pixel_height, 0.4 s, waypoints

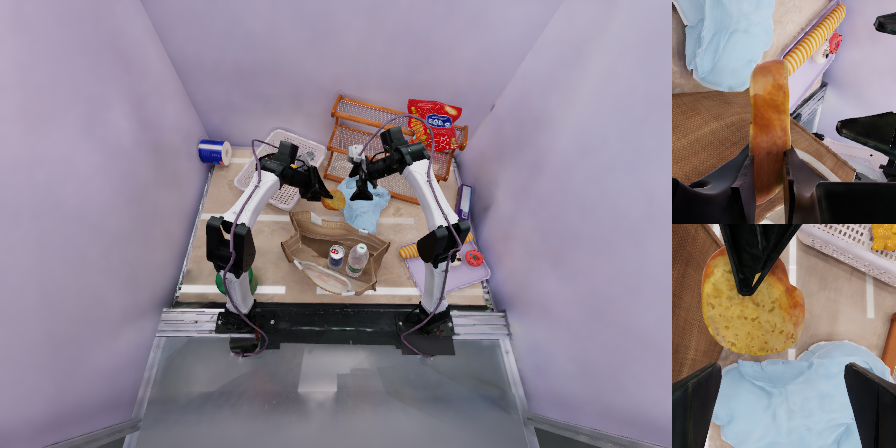R 87 723 513, -83 55 0, -3 -4 100, 85. L 8 758 490, 79 60 15, 59 -80 6, 13. Camera 967, 4 89 45, 100 -5 0

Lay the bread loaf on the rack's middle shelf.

R370194234503499477501 L319190232499499499487
